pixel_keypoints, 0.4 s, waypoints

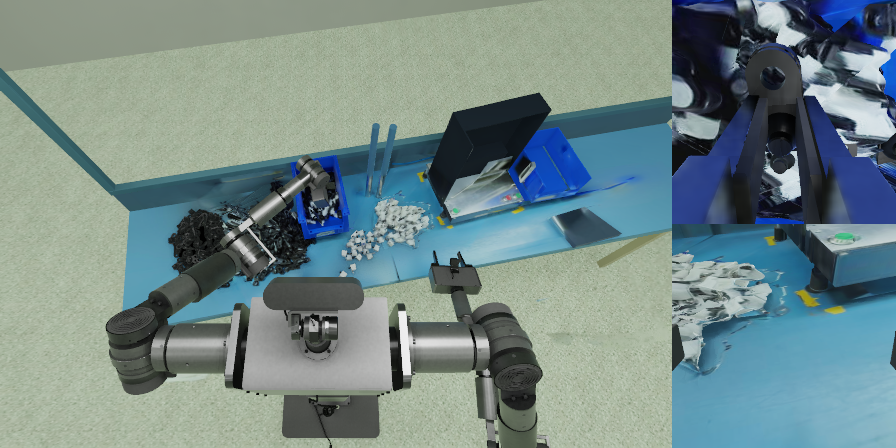R 394 110 1303, 2 -66 75, 100 4 1, 80. L -43 -113 1435, 19 25 95, 17 94 -28, 10. Camera 1332, -1 -45 -89

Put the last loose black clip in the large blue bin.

R618585500596545500624547500 L482443531489461530488456527
